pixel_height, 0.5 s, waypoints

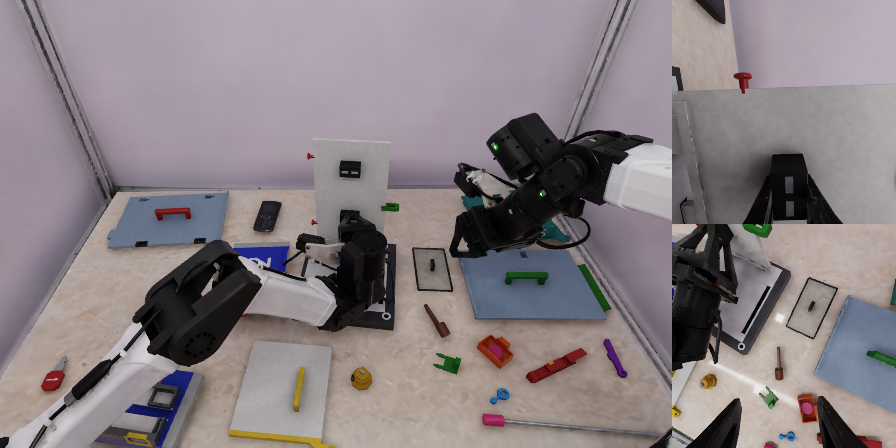R 218 472 501, -30 88 36, 91 14 40, 59. L 30 549 659, -13 0 99, -1 -100 0, 24. Camera 664, 0 65 76, 100 0 0

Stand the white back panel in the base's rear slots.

R472247192500500500501 L351222110499501501476
